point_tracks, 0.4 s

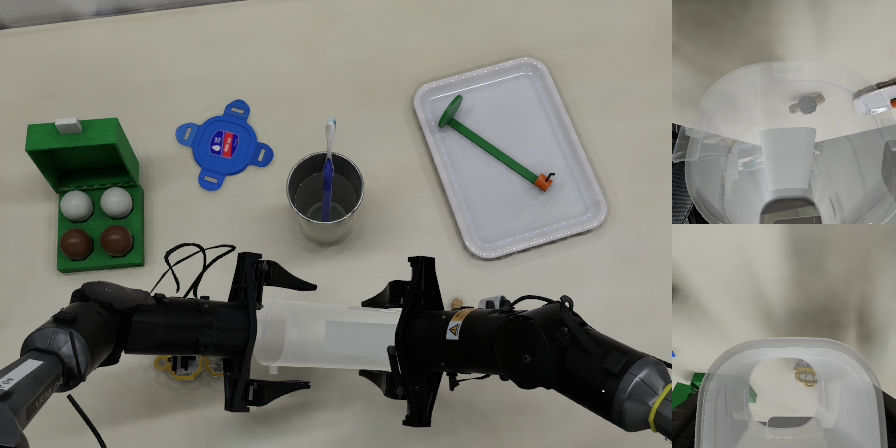R 42 121 785, -58 10 81, -6 98 -17, 64. L -42 122 817, 81 15 56, 6 -98 17, 99. Camera 914, 0 -31 -95
0: (457.2, 341.8, 0.688)
1: (378.3, 299.0, 0.792)
2: (373.9, 379.5, 0.778)
10: (197.9, 327.4, 0.749)
11: (302.0, 281.1, 0.827)
12: (294.3, 390.2, 0.807)

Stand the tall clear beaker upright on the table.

0: (457.1, 341.7, 0.688)
1: (378.1, 302.0, 0.792)
2: (374.1, 376.5, 0.779)
10: (199.0, 327.6, 0.750)
11: (302.0, 287.9, 0.827)
12: (295.2, 383.2, 0.810)
